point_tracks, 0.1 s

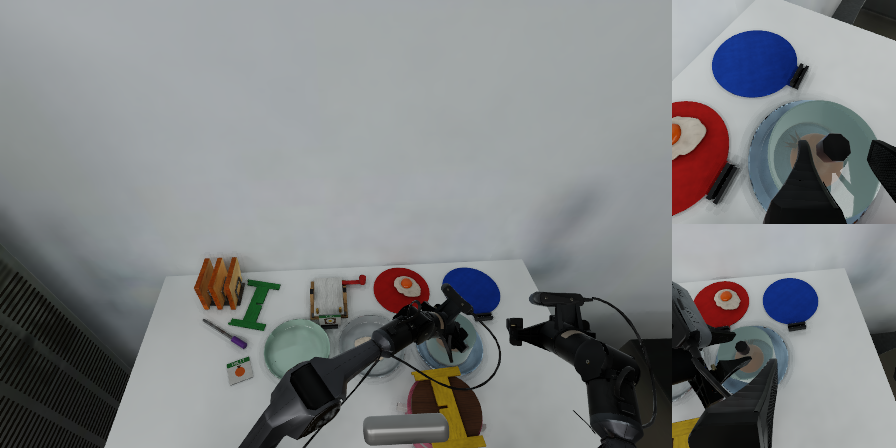R 422 213 756, 7 1 100, 100 2 -7, 97. L 299 259 906, 62 24 75, 51 60 -62, 51. Camera 959, -2 -70 -71
0: (568.5, 343.1, 0.637)
1: (507.1, 323.7, 0.760)
2: (564.5, 325.9, 0.752)
10: (434.8, 324.8, 0.816)
11: (464.6, 337.3, 0.884)
12: (444.5, 315.6, 0.928)

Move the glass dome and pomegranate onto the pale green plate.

0: (568.5, 343.1, 0.637)
1: (506.8, 323.7, 0.760)
2: (564.8, 325.9, 0.752)
10: (436.0, 326.3, 0.830)
11: (465.0, 338.0, 0.899)
12: (445.6, 316.8, 0.941)
